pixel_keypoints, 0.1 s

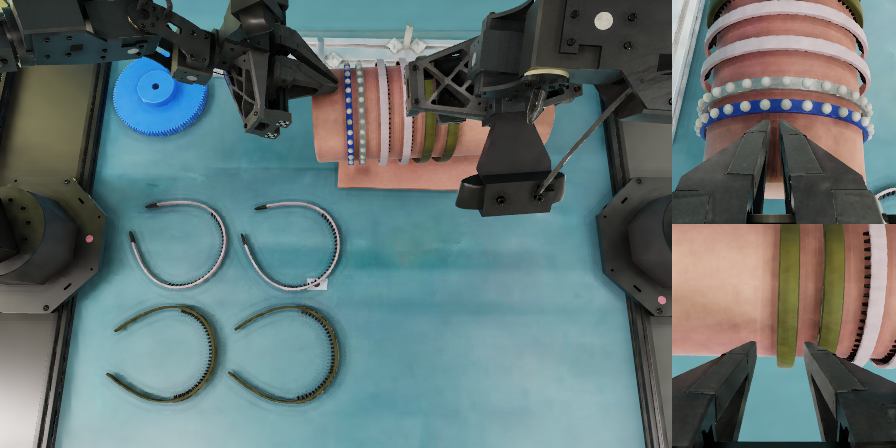R 142 -137 502, 2 -9 100, -100 7 3, 27. L -8 -165 542, 86 9 51, 5 96 -26, 0. Camera 690, -2 -26 -96

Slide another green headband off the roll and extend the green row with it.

R667272506654309504607315505 L395255518491311520490288520
